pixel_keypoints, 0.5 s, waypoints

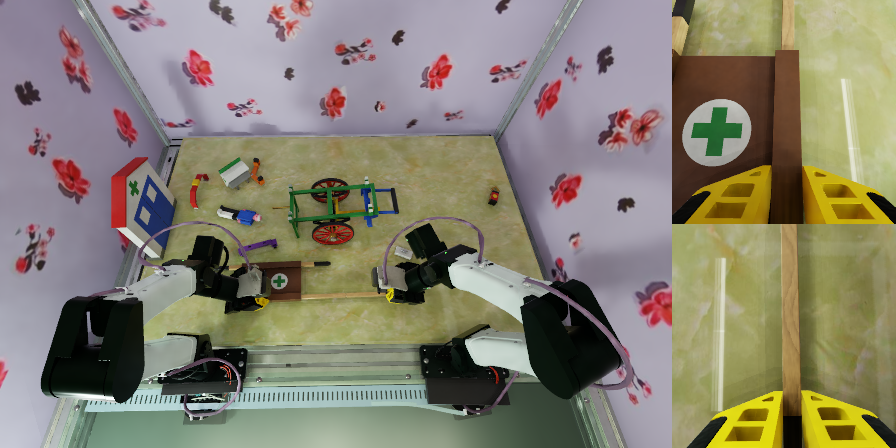R 140 176 843, -50 45 74, -4 -87 50, 10. L -182 185 835, 70 33 63, 5 86 -50, 17. Camera 847, 0 -50 -86

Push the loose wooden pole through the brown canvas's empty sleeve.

R568580503539610505538597500 L386595500429617502429601498
